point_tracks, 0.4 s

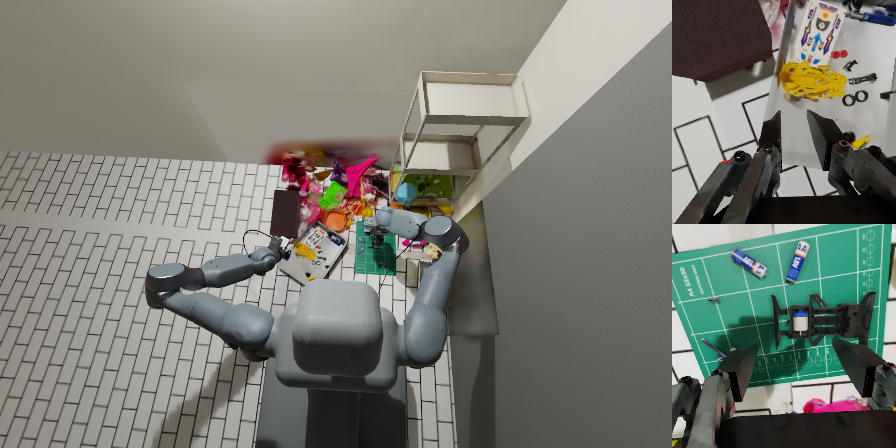R 217 80 1524, 0 35 93, 17 -92 35, 69. L -236 130 1445, 17 -4 98, 92 37 -14, 24. Camera 1552, 0 -36 -93
0: (381.0, 231.8, 1.412)
1: (376.8, 247.6, 1.509)
2: (378.8, 231.4, 1.540)
10: (279.2, 253.9, 1.327)
11: (292.0, 252.2, 1.442)
12: (284.0, 248.8, 1.448)

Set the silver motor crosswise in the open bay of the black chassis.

0: (381.4, 231.5, 1.411)
1: (377.1, 247.4, 1.508)
2: (379.2, 231.1, 1.539)
10: (279.2, 253.9, 1.327)
11: (292.1, 252.3, 1.442)
12: (283.9, 248.7, 1.448)
